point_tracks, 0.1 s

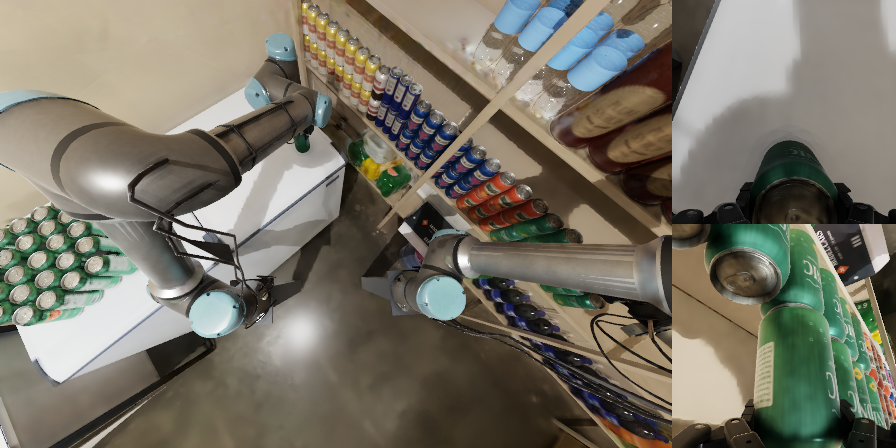R 841 149 603, -10 -67 73, -99 9 -5, 63. L -150 -376 783, -3 26 97, -89 -44 9, 63. Camera 757, 2 -26 -97
0: (647.1, 307.7, 0.515)
1: (610.0, 269.0, 0.605)
2: (586.1, 271.7, 0.601)
10: (294.6, 109.2, 0.667)
11: (291.2, 129.8, 0.787)
12: (308.7, 137.6, 0.779)

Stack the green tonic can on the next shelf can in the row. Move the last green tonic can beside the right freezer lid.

0: (647.1, 307.7, 0.515)
1: (612.7, 268.7, 0.606)
2: (583.4, 272.0, 0.600)
10: (294.6, 109.2, 0.667)
11: (289.4, 129.0, 0.787)
12: (310.5, 138.4, 0.778)
